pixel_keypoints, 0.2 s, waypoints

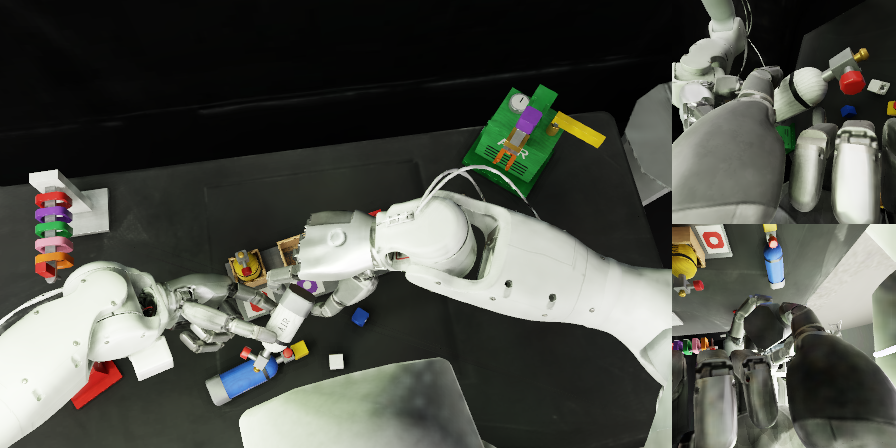R -46 98 829, -34 49 80, 85 53 3, 40, tips -55 -70 201, -52 -120 200, -27 -76 100, -7 -79 93, 14 -82 85. L -90 147 837, 86 51 2, 6 -15 99, 54, tips -52 64 198, -50 128 198, -26 77 98, -6 78 94, 16 80 88. Camera 1028, 0 -33 -94

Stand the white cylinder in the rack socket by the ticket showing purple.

R495548500459601501473613499t500500500i500500500l500500500 L361595500442649502432676497t500500500i500499500
